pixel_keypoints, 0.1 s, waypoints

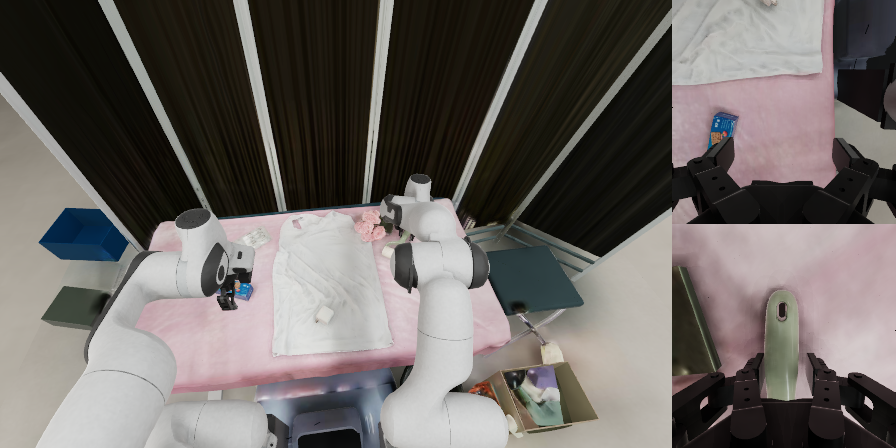R 303 50 1345, 2 64 77, 87 36 -33, 36. L -284 195 891, 2 63 77, 4 77 -63, 85. Camera 1124, -3 -62 -79

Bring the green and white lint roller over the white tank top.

R574490503568515500572518508
